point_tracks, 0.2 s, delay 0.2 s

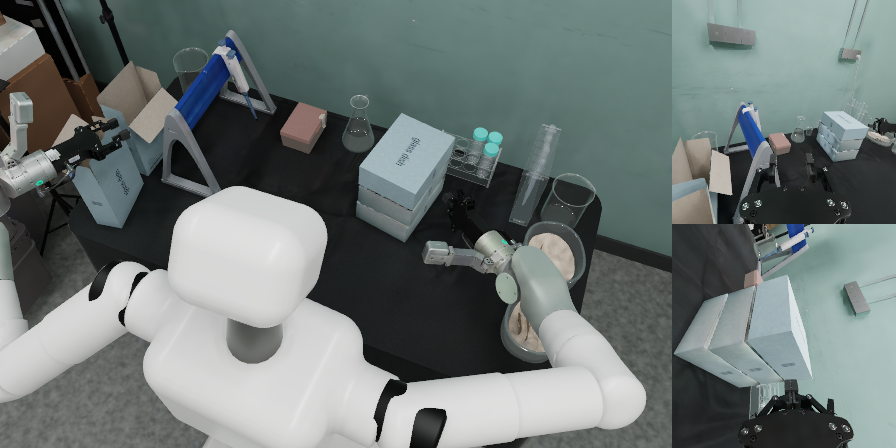R 239 -54 1323, -44 -65 61, 16 -73 -66, 0. L -425 -180 1199, 75 -50 43, 66 55 -51, 38. Camera 1255, 0 -55 -83
0: (481.6, 236.0, 1.249)
1: (447.2, 202.1, 1.329)
2: (449.8, 195.0, 1.316)
10: (57.1, 159.1, 1.147)
11: (123.1, 137.9, 1.184)
12: (108.8, 123.7, 1.213)

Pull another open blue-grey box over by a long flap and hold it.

0: (481.6, 236.1, 1.249)
1: (447.2, 202.1, 1.329)
2: (449.8, 195.0, 1.316)
10: (25.6, 160.2, 1.135)
11: (92.1, 136.4, 1.179)
12: (78.0, 127.7, 1.214)
